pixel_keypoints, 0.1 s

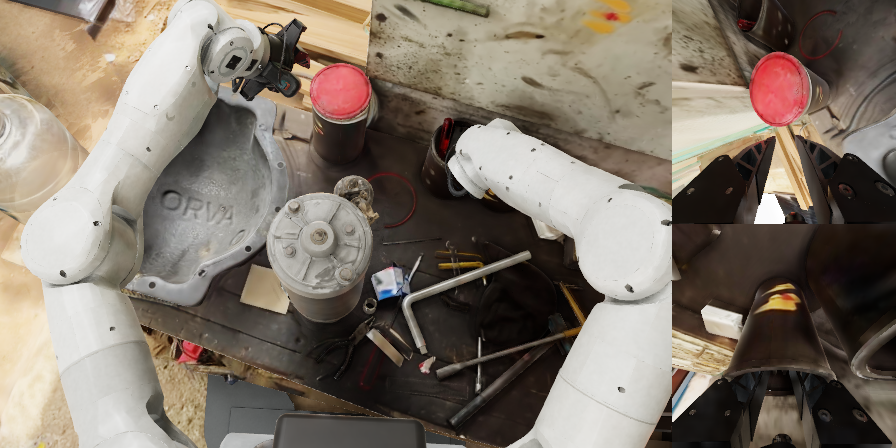R 344 -116 1027, 48 -6 88, -58 -77 26, 22. L -65 -265 960, 41 -6 91, -64 69 33, 25. Camera 1060, 0 -32 -95

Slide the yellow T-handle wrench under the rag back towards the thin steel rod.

R673398484692414486679392485 L426248500454288501472254499
